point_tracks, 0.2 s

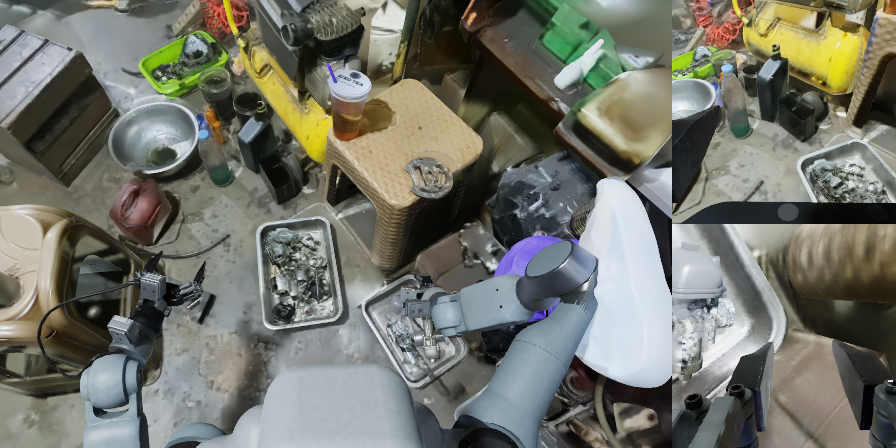R 240 175 1378, -12 -16 98, -3 -99 -17, 37. L -341 73 1020, 22 -73 65, 97 21 -9, 101. Camera 1474, 1 -43 -90
0: (428.2, 294.1, 1.261)
1: (415.4, 290.9, 1.383)
2: (415.4, 272.6, 1.373)
10: (158.5, 301.3, 0.942)
11: (209.5, 262.4, 1.014)
12: (158.5, 250.5, 1.026)

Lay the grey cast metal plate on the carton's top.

0: (436.6, 274.1, 1.216)
1: (421.5, 259.4, 1.334)
2: (422.5, 243.0, 1.309)
